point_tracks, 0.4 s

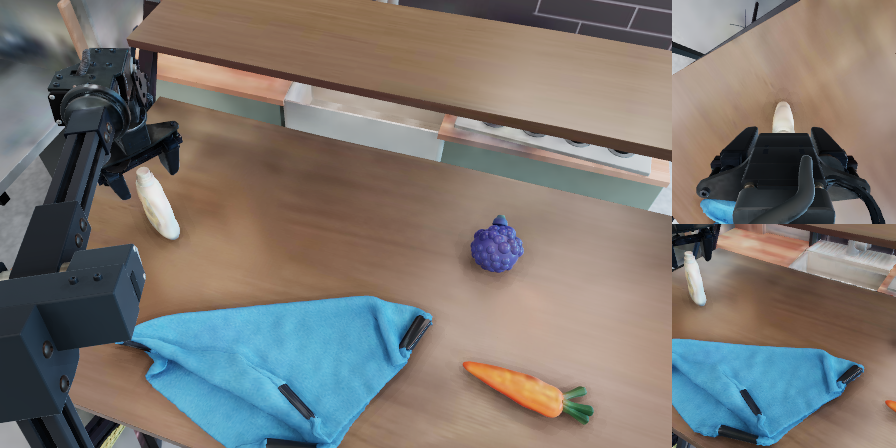R -213 -56 633, -9 51 85, 76 -51 39, 52. Camera 556, 0 -62 -79
0: (119.8, 97.8, 0.531)
1: (114.8, 189.7, 0.619)
2: (173.2, 158.5, 0.647)

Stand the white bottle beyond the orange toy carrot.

0: (123.2, 105.3, 0.538)
1: (116.3, 195.3, 0.626)
2: (174.2, 163.9, 0.655)
